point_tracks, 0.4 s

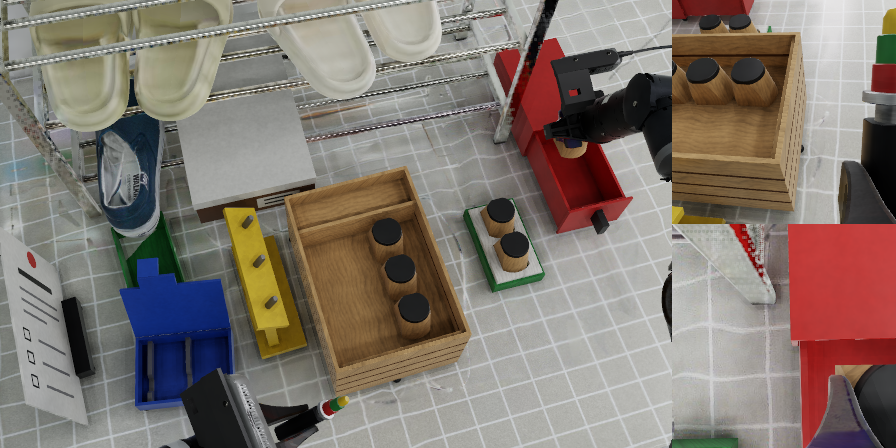R 338 -136 1046, -12 2 99, 97 -21 12, 38. L -37 204 754, 75 -16 65, 41 87 -26, 16. Camera 997, 0 -44 -90
0: (617.1, 114.2, 0.927)
1: (555.9, 132.1, 1.042)
2: (594.0, 124.3, 1.049)
10: (197.1, 466.7, 0.676)
11: (306.3, 440.2, 0.749)
12: (292.3, 407.0, 0.759)

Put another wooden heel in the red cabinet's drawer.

0: (620.7, 110.5, 0.924)
1: (572.9, 123.7, 1.042)
2: (586.3, 121.0, 1.044)
10: (197.1, 466.5, 0.676)
11: (303.2, 432.6, 0.751)
12: (295.4, 414.1, 0.757)
